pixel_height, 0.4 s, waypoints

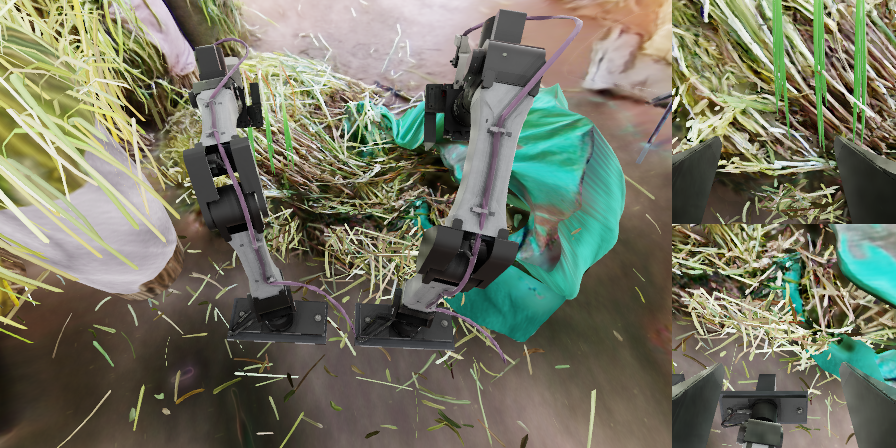R 225 525 463, 2 88 47, 100 0 -4, 87. L -246 672 654, -8 76 65, 99 -1 13, 86. Camera 959, 0 88 48, 100 0 0

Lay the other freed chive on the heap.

done
